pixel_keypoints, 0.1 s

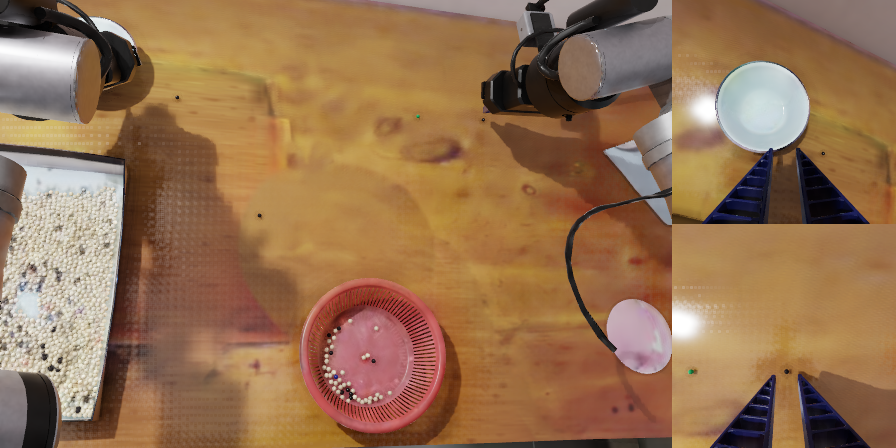R 244 -178 824, -21 -9 97, 98 -1 21, 23. L -290 -193 670, -15 -32 94, 95 -31 4, 24. Camera 699, 20 -32 -93

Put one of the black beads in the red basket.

R702312500643328500671329501 L304260542333270543302275536
